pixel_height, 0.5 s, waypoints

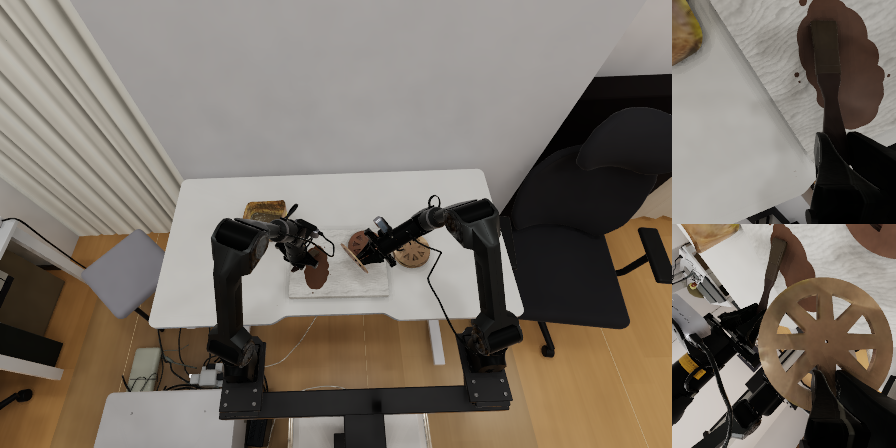R 50 1009 468, -81 51 -29, 59 67 -46, 14. L -147 1060 479, -1 100 0, 87 1 -49, 20. Camera 1166, -2 86 51, 100 3 0

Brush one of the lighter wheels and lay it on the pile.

R360259167499500506486 L297288105498501501480
